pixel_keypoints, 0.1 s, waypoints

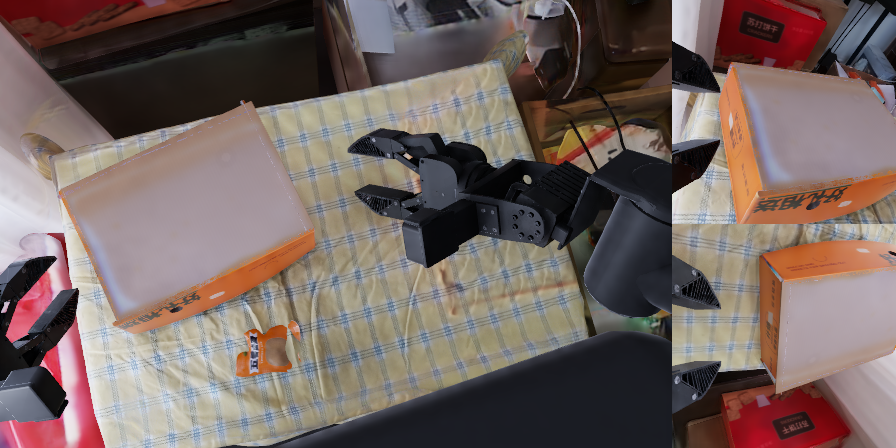R 31 -69 872, -70 -17 70, -17 -90 -39, 49. L -319 63 851, 27 -60 76, 35 79 50, 45. Camera 935, 0 -19 -98

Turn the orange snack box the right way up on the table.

R585419520512440516498369515 L159692524236610521209551524
